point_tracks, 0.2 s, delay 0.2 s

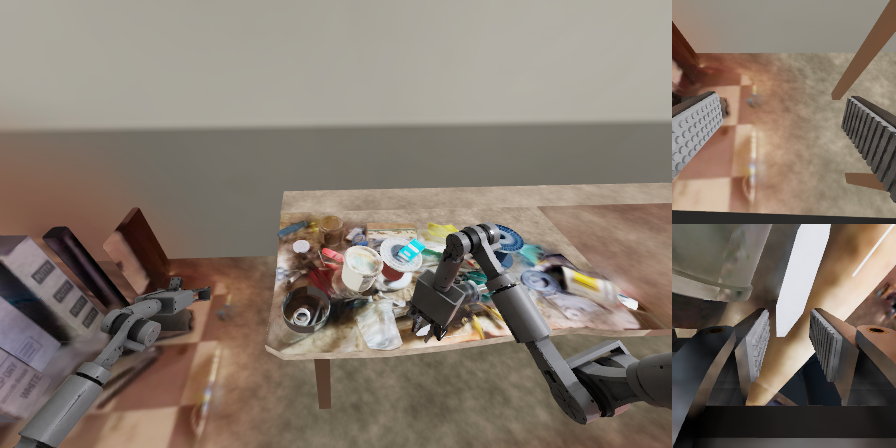R 226 283 756, -1 76 65, 68 49 -55, 31. L -439 205 896, 0 3 100, 100 0 0, 81. Base. Camera 723, 0 -75 -66
0: (432.8, 305.8, 0.677)
1: (414.2, 325.3, 0.770)
2: (430.5, 338.7, 0.742)
10: (172.6, 298.8, 0.776)
11: (210.7, 290.2, 0.896)
12: (178.4, 290.1, 0.896)
base: (0.000, 0.000, 0.000)

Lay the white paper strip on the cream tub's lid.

0: (433.6, 306.4, 0.676)
1: (417.3, 328.0, 0.764)
2: (428.8, 337.3, 0.745)
10: (172.6, 298.9, 0.776)
11: (210.7, 290.2, 0.896)
12: (178.4, 290.1, 0.896)
